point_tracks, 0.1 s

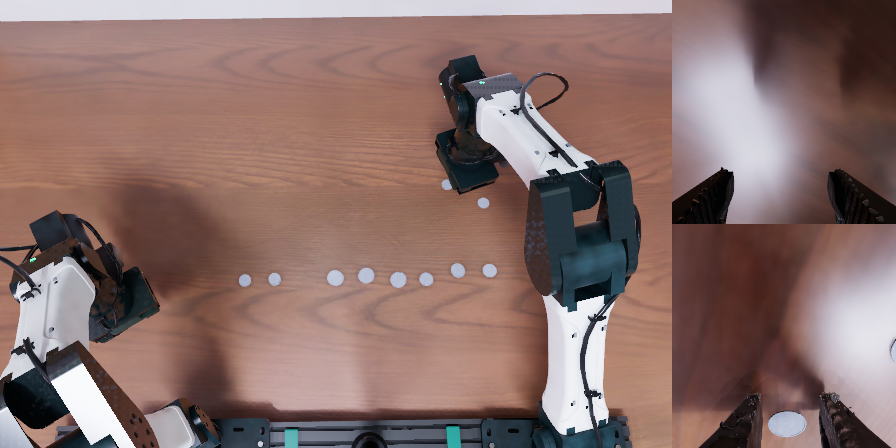R 208 -77 964, 3 35 94, 33 88 -34, 29. L -305 140 865, 4 34 94, 86 -50 14, 38. Camera 906, -4 -33 -94
0: (471.2, 145.3, 0.852)
1: (451.8, 167.0, 0.973)
2: (463.4, 191.4, 0.956)
10: (103.1, 297.9, 0.752)
11: (154.0, 305.4, 0.869)
12: (119.5, 325.2, 0.861)

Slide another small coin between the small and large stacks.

0: (472.9, 148.5, 0.860)
1: (454.6, 169.9, 0.981)
2: (465.6, 194.0, 0.964)
10: (103.2, 297.9, 0.752)
11: (154.4, 305.3, 0.869)
12: (119.3, 325.5, 0.861)
